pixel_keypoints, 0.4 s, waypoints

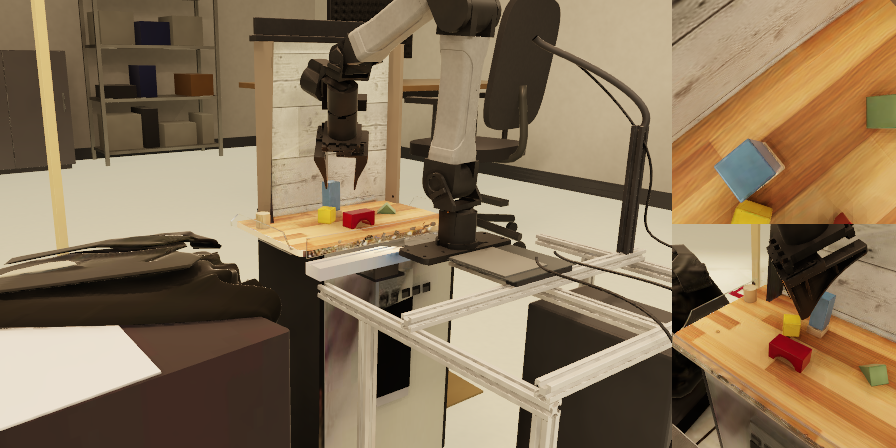R 9 -81 1274, 0 75 66, 100 4 -4, 53. Camera 324, 1 -97 -25

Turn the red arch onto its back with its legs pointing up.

R509349514492439488525445462
